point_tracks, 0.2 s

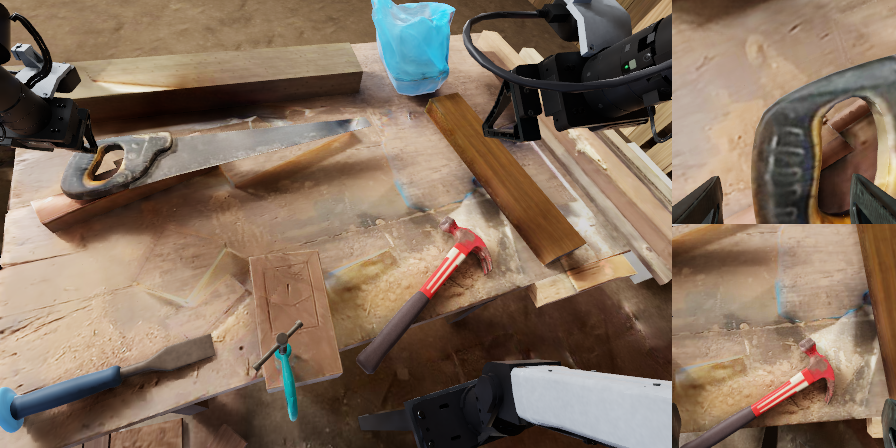R 218 -116 391, -24 6 97, 95 -17 24, 98. L -431 -128 562, -12 23 97, 99 5 11, 63. Camera 567, 13 -50 -85
0: (648.0, 67.7, 0.274)
1: (485.3, 126.5, 0.376)
2: (571.5, 115.8, 0.405)
10: (10.6, 102.9, 0.446)
11: (96.6, 146.9, 0.566)
12: (41.3, 143.1, 0.557)

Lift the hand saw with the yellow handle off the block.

10: (25.2, 116.0, 0.466)
11: (104.3, 157.8, 0.585)
12: (51.6, 154.1, 0.576)
